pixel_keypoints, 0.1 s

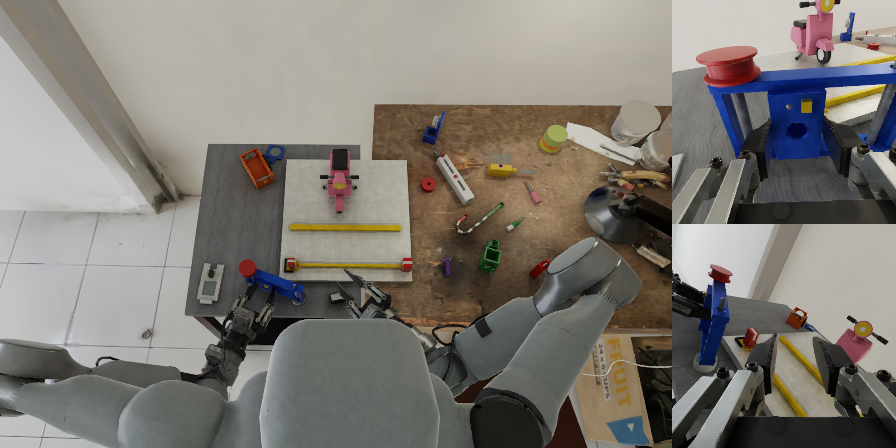R 16 124 1141, -67 -63 40, 63 -76 -15, 35. L -168 149 1217, 35 -72 61, 93 32 -15, 40. Camera 1229, -1 -40 -91

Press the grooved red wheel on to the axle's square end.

R552622503504591512526549510 L409654500434594503427589497
